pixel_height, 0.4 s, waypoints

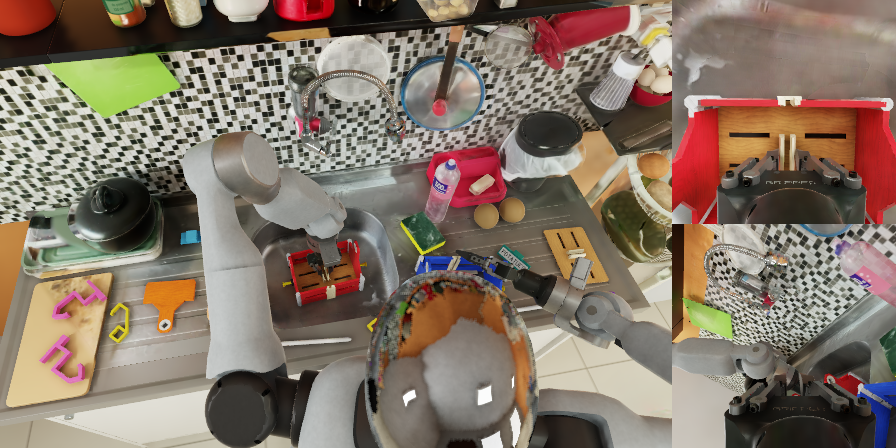R 275 819 460, -83 11 54, 37 84 39, 15. L -31 1102 549, 0 100 0, -96 0 -27, 20. Camera 1127, 0 84 55, 100 0 0

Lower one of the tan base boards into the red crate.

R461253309500500500501 L326274024500500500516
